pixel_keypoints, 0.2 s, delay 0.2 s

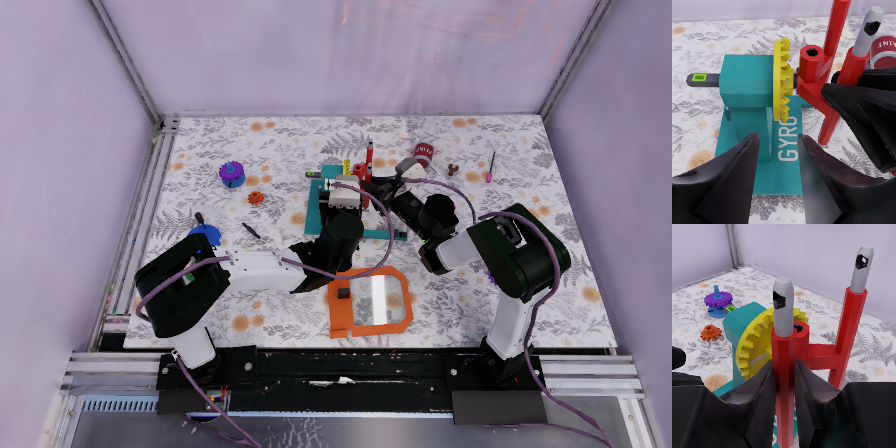R 72 -98 972, -68 -69 24, 72 -60 34, 14. L 15 -56 947, 7 -79 61, 100 5 -5, 28. Camera 965, -1 -51 -86

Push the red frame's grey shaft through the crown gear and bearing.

R567489498526439501531432496 L503528500517463500497462500
